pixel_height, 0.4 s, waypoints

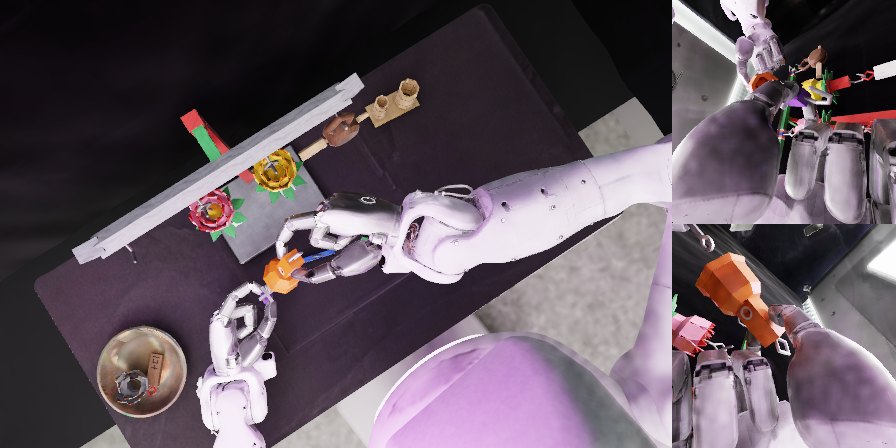R -60 660 -3, -78 26 -57, 57 -9 -82, 19, tips -48 -80 194, -46 -108 195, -27 -77 97, -7 -80 91, 11 -88 81. L -113 805 -59, 74 -19 65, -64 14 76, 12, tips -45 84 190, -45 105 190, -27 77 97, -6 80 92, 12 87 83. Camera 1045, 0 100 8, 100 0 0

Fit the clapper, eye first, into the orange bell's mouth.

R273275372502492489481m500500500r500500500 L267297240500500500488t500500500r500500500
